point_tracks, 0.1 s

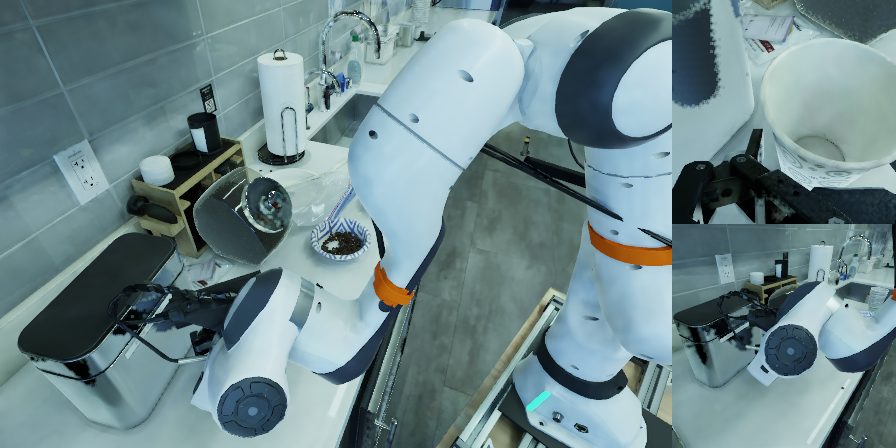R -192 178 695, -32 -2 95, 92 -26 30, 87. Camera 650, 0 -77 -64
0: (238.6, 338.2, 0.581)
1: (205.5, 327.6, 0.679)
2: (262.4, 308.7, 0.711)

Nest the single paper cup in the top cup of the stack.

0: (240.1, 336.9, 0.578)
1: (207.9, 325.5, 0.677)
2: (262.7, 307.8, 0.707)
